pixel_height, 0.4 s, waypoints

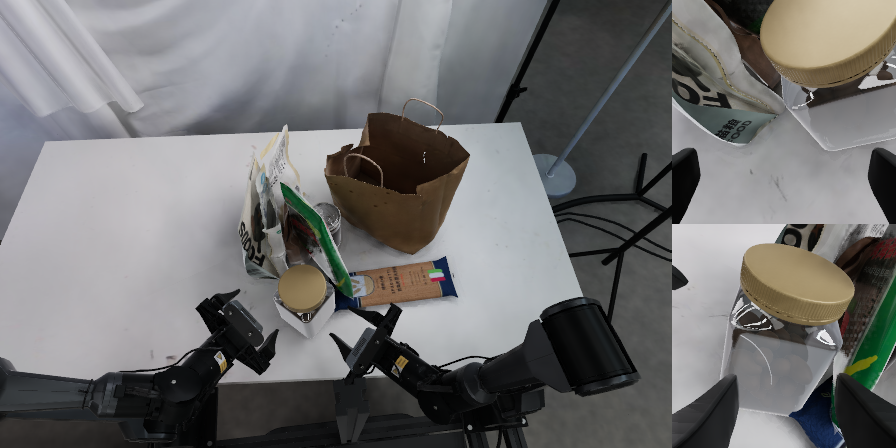R 3 771 231, -69 36 63, 56 -28 78, 54. L -174 757 246, 30 61 73, 68 40 -62, 100. Camera 905, -2 86 51, 100 2 0

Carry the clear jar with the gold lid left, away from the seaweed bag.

R345322114461501519499 L263317117476532515500
